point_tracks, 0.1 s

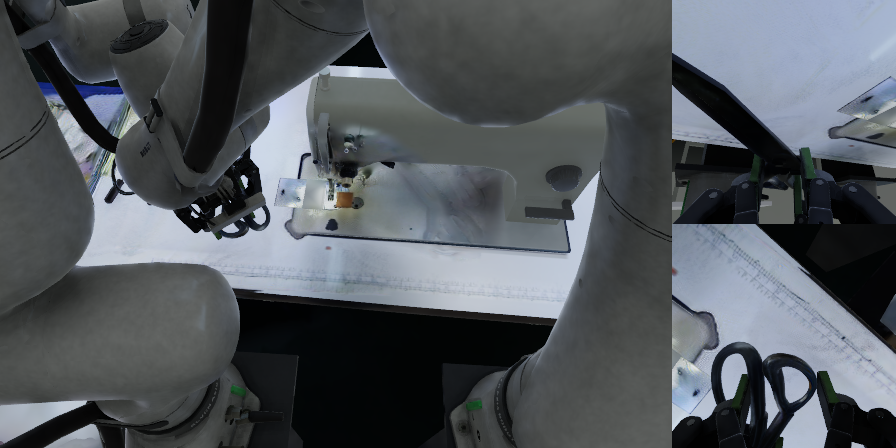R -172 -3 767, 12 58 81, -81 53 -26, 61. L -187 -64 808, 27 88 40, 91 -36 18, 35. Camera 723, -3 -51 -86
0: (208.5, 173.8, 0.670)
1: (253.6, 209.3, 0.778)
2: (211.9, 234.9, 0.756)
10: (203.6, 121.8, 0.760)
11: (244.6, 182.4, 0.813)
12: (214.8, 193.2, 0.803)

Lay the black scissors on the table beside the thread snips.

0: (208.5, 173.9, 0.670)
1: (257.0, 207.2, 0.779)
2: (208.3, 237.1, 0.755)
10: (203.6, 121.8, 0.760)
11: (235.3, 185.8, 0.810)
12: (224.2, 189.8, 0.806)
